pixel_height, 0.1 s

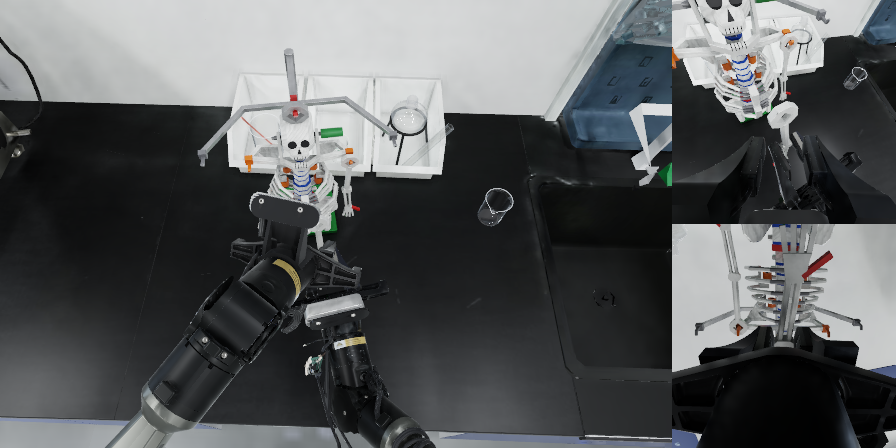R -20 615 270, -24 -10 97, -97 3 -24, 17. L -33 540 255, 26 69 68, 95 -7 -29, 31. Camera 839, 0 88 47, 100 0 0

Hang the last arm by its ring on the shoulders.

R322258224500500500483 L315241291501501499499
